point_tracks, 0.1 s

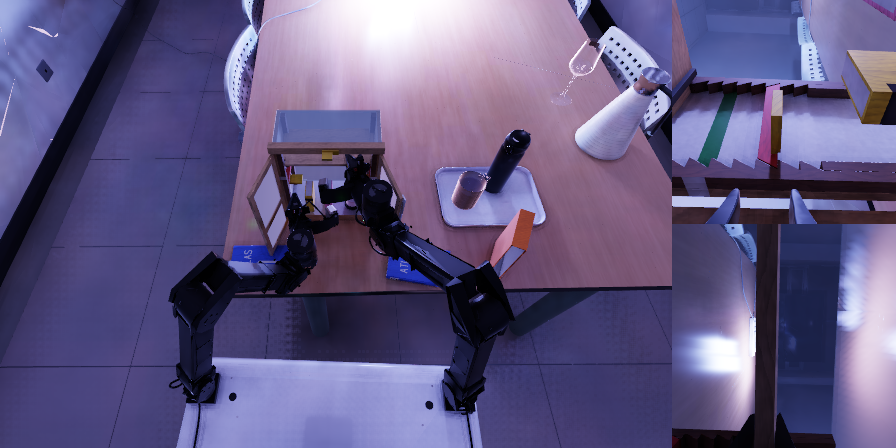R 32 -160 912, -32 -79 51, -2 -54 -84, 7. L -108 -64 970, -19 -85 49, 3 50 87, 24. Camera 962, -2 -51 -86
0: (366.5, 196.1, 0.851)
1: (348.7, 163.4, 0.924)
2: (348.8, 155.9, 0.901)
10: (301.9, 239.3, 0.911)
11: (296.3, 204.4, 0.989)
12: (294.3, 195.1, 0.951)

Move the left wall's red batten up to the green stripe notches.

0: (367.2, 192.6, 0.837)
1: (349.2, 157.4, 0.903)
2: (349.3, 151.9, 0.886)
10: (304.7, 237.1, 0.917)
11: (297.8, 202.9, 0.995)
12: (296.0, 193.6, 0.957)
